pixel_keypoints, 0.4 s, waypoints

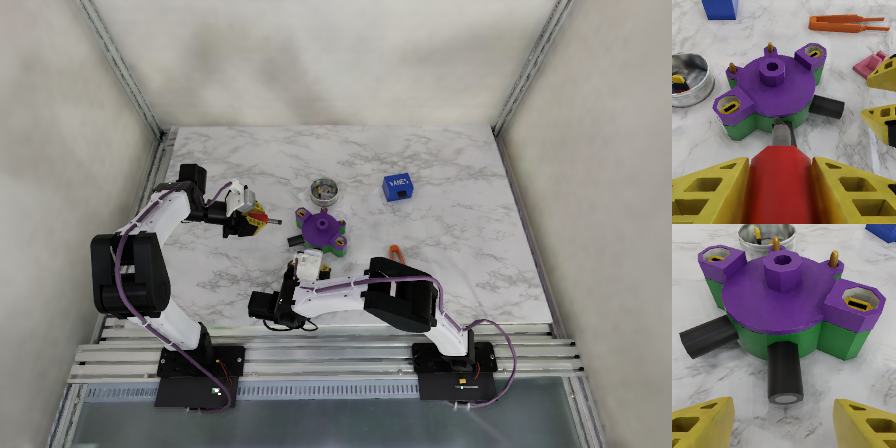R -62 108 952, 17 -51 85, 98 19 -8, 51. L -187 -12 926, 86 13 48, 15 85 -51, 30. Camera 943, 1 -51 -86

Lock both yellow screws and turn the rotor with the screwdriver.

R467612505464559503494567501 L378482500427497508426488492
